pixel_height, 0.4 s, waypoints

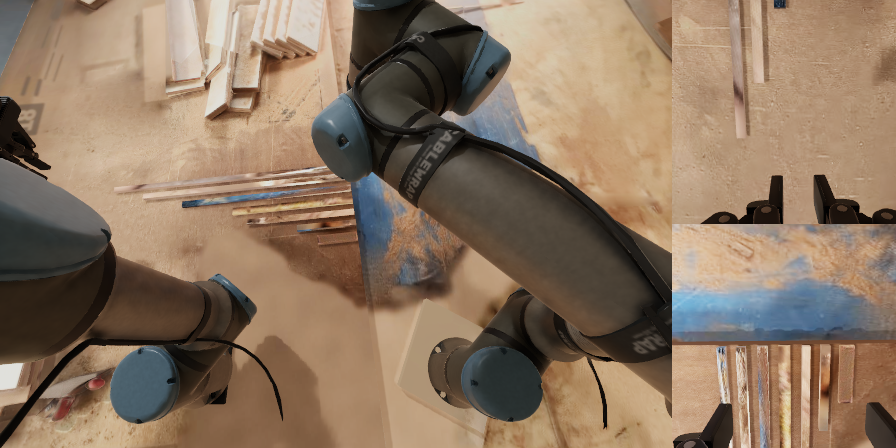R 54 498 362, 0 100 0, 10 -1 -100, 87. L -635 525 328, 0 100 0, 10 0 -100, 23. Camera 755, 0 93 36, 100 0 0

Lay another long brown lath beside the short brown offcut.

done
